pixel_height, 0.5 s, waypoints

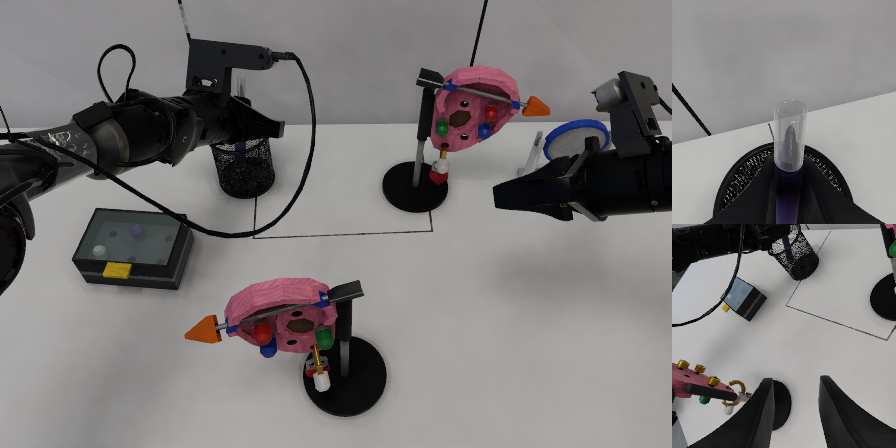R 165 412 363, -77 54 35, 63 54 55, 28. L -135 506 591, 21 60 77, 96 1 -27, 14. Camera 623, -1 78 62, 100 1 0

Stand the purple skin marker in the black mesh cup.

R512192211500500500501 L242121103503501499486
